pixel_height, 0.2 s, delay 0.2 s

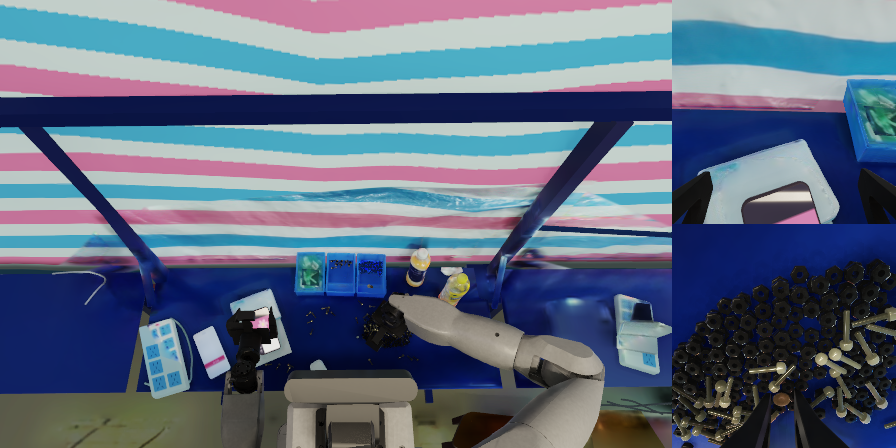R 160 1404 364, 0 100 1, -79 -1 61, 14. L -235 1280 374, -1 39 92, 100 -2 2, 89. Camera 1421, 0 89 46, 100 0 0

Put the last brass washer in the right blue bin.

R389326016500500500501
